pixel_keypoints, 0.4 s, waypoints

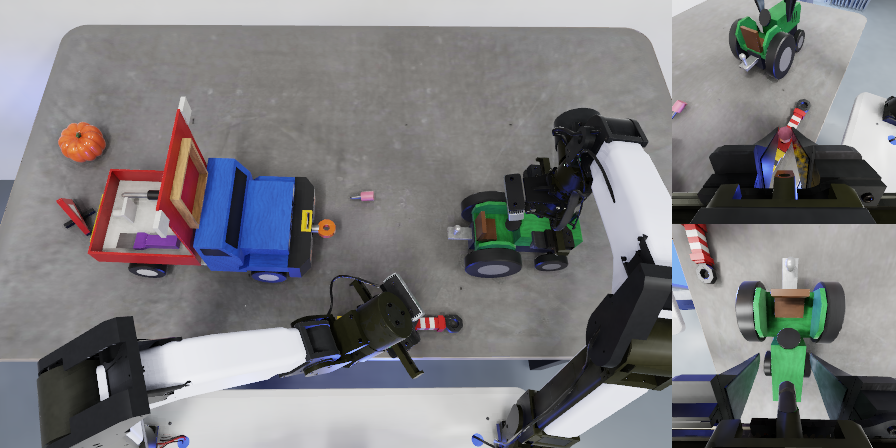R 333 3 800, -3 44 90, 5 -90 44, 68. L 118 150 766, 59 -3 80, 51 79 -34, 18. Camera 835, 1 -41 -91

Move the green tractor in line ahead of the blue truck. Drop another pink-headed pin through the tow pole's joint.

R737435463706526469699460467 L533662500576646504569631496
